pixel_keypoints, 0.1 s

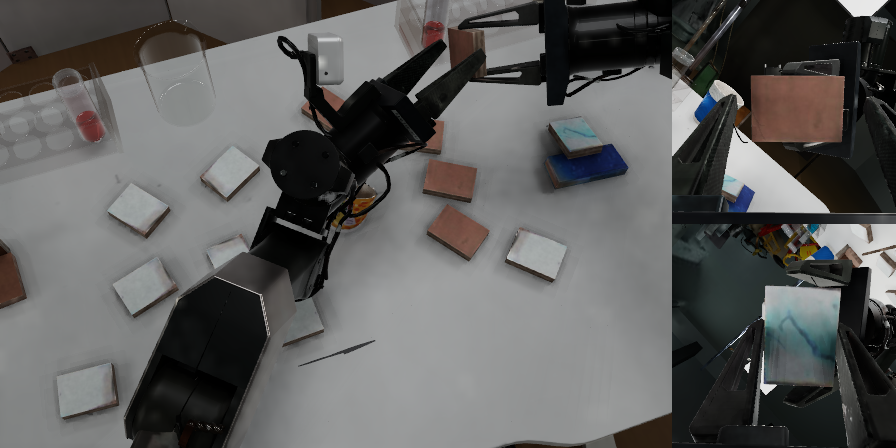R 132 -163 681, -96 3 29, 14 92 37, 40. L 107 -154 677, 73 -68 -4, 24 32 -92, 78. Camera 741, 0 -44 -90

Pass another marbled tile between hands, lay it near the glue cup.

R775222499638227510639258488 L529384504643262508604245501
